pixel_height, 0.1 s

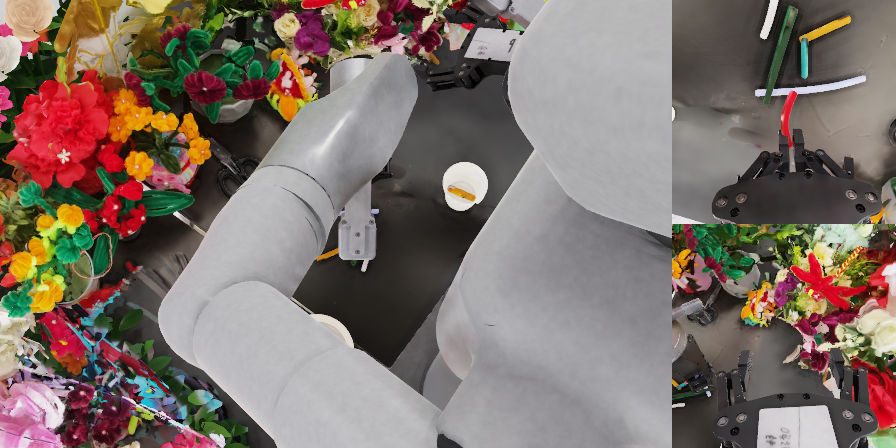R 121 1020 514, -73 56 39, 46 -3 89, 70. L 24 1192 407, 0 100 -1, -100 0 -2, 4. Camera 1249, 0 96 28, 100 0 0

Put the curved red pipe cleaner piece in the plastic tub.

L354182058500500500498
